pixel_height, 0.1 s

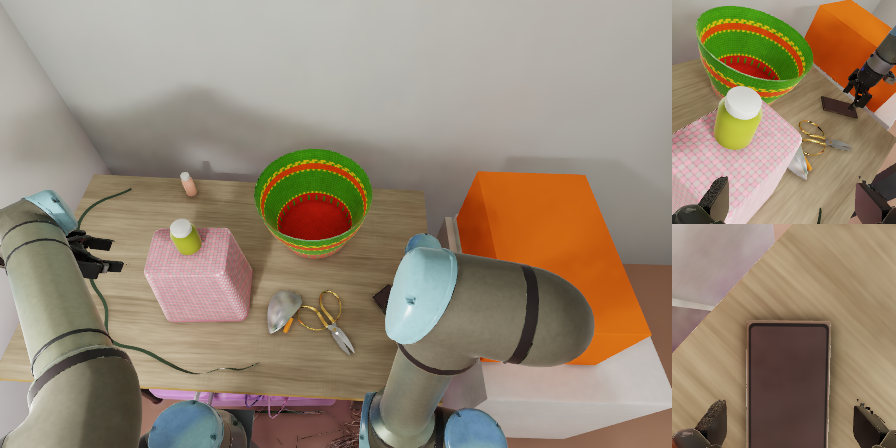R 206 1075 463, 0 100 1, -76 0 -65, 88. L -430 736 420, 69 67 27, 60 -32 -73, 88. Camera 1124, 2 82 57, 100 -2 0

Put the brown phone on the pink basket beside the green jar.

R402306044 L116256388500500500499
